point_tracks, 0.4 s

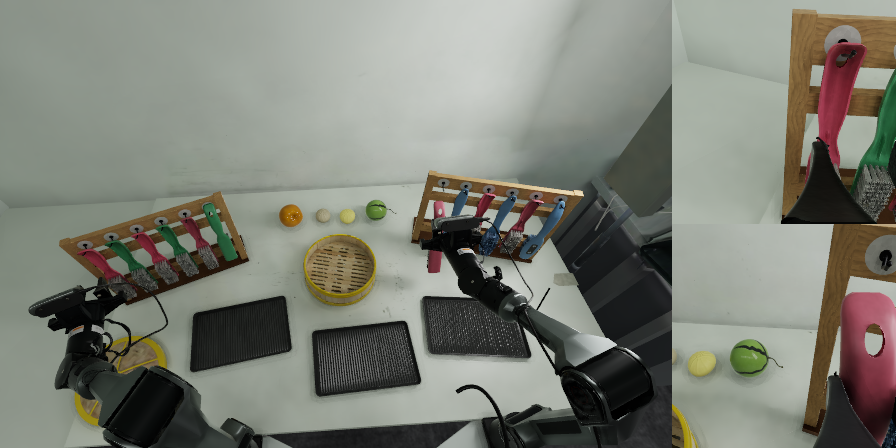R 268 -1 861, -10 -56 82, 99 -13 3, 28. L -555 144 762, -43 -55 71, 89 -37 26, 39. Camera 926, -2 -62 -79
0: (459.0, 253.3, 0.762)
1: (431.2, 224.8, 0.860)
2: (449.5, 222.4, 0.862)
10: (86.7, 328.2, 0.677)
11: (105.4, 281.9, 0.770)
12: (77.5, 292.7, 0.754)

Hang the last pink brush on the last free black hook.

0: (456.5, 246.7, 0.766)
1: (439.3, 213.0, 0.856)
2: (452.1, 213.0, 0.855)
10: (88.2, 330.6, 0.675)
11: (106.6, 284.2, 0.768)
12: (78.7, 295.2, 0.753)
